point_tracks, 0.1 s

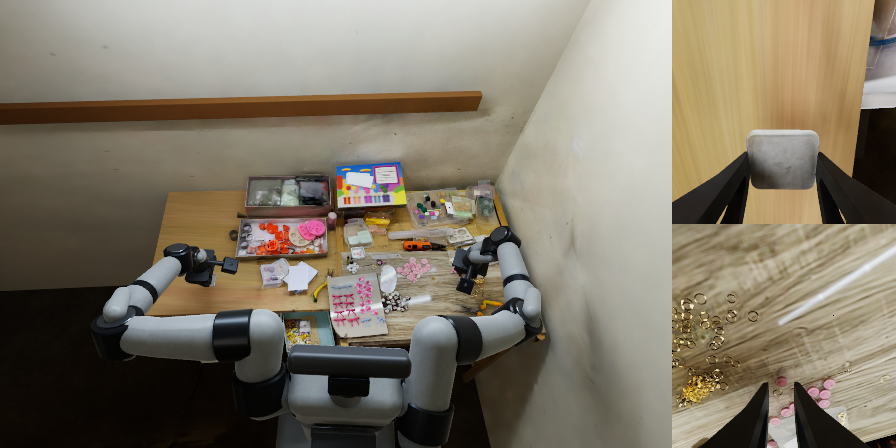R 411 162 1306, -1 54 84, -92 -33 19, 15. L -393 166 1234, -2 56 83, -3 83 -56, 41. Camera 1202, 1 -55 -84
0: (474.5, 256.8, 1.205)
1: (468.7, 276.2, 1.303)
2: (457.9, 272.3, 1.310)
10: (196.9, 259.5, 1.134)
11: (205.3, 287.7, 1.217)
12: (209.5, 269.6, 1.251)

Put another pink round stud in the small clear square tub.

0: (473.5, 257.7, 1.210)
1: (467.7, 276.9, 1.308)
2: (457.1, 273.1, 1.315)
10: (196.9, 259.5, 1.134)
11: (205.6, 286.7, 1.219)
12: (209.4, 270.4, 1.249)
